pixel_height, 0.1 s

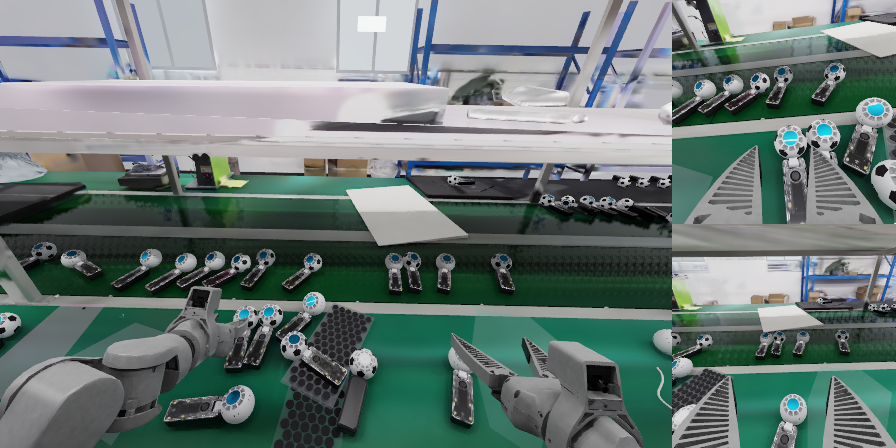R 289 427 326, 2 38 93, 100 2 -3, 119. L -247 529 458, -3 61 79, 99 10 -4, 64. Base. Camera 632, 1 49 87, 100 -2 0

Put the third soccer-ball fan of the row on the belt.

R490343206 L232325099498497496501 B500500500
